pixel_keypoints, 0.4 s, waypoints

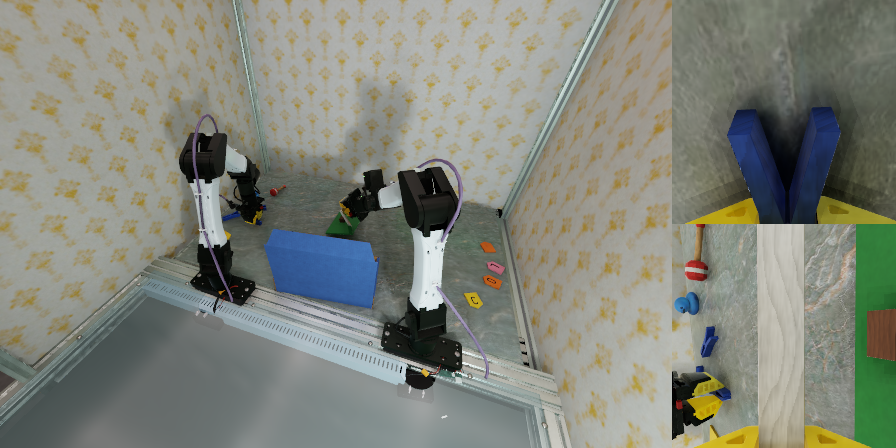R 32 -62 1006, -58 5 81, 51 80 32, 14. L -335 -15 1115, 1 77 63, 40 -58 70, 16. Camera 710, 0 -77 -64

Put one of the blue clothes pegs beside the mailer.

R536482527507468497509477499 L413458500421492496418497504
